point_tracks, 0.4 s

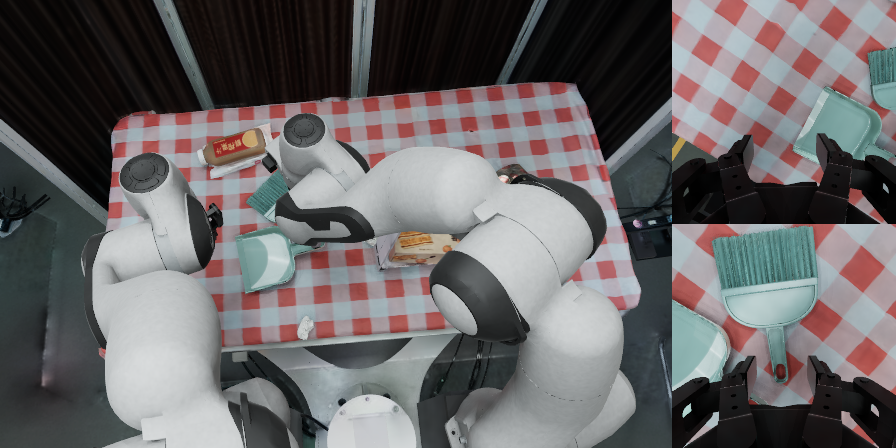R -65 -48 1192, -4 32 95, 74 -62 24, 44. L -269 40 1059, -1 34 94, 76 -60 23, 55. Camera 1192, -1 -36 -93
0: (305.7, 180.6, 1.079)
1: (295.2, 211.2, 1.184)
2: (317.2, 193.4, 1.200)
10: (182.4, 223.3, 0.946)
11: (213.7, 232.6, 1.068)
12: (182.1, 256.1, 1.051)

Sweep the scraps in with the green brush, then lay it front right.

0: (304.0, 187.9, 1.104)
1: (294.8, 218.1, 1.209)
2: (314.8, 198.8, 1.226)
10: (184.6, 225.3, 0.959)
11: (214.4, 232.9, 1.082)
12: (185.6, 258.9, 1.063)
